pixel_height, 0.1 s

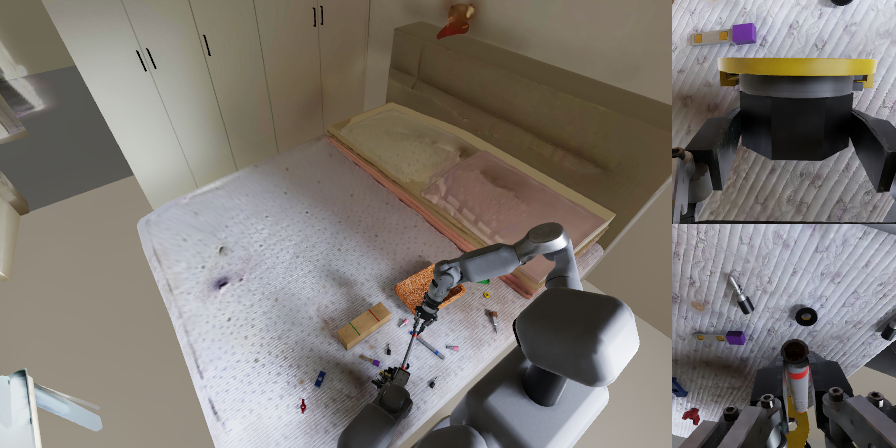R 325 1340 663, -29 89 -34, 90 14 -41, 17. L 194 1379 473, 7 88 47, 88 17 -43, 64. Camera 1495, 0 73 69, 100 0 0

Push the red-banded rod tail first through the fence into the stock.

R414335163506504502483 L387385115500500500480
